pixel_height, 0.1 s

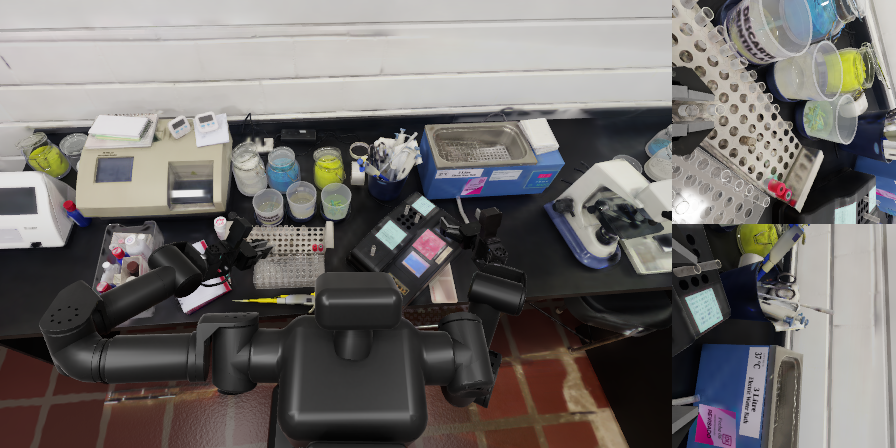R 377 942 632, -25 27 93, 96 -1 26, 107. L -192 1041 564, 57 61 55, 70 0 -72, 19. Camera 1131, 2 85 53, 100 -2 0

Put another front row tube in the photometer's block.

L265247090500500500497
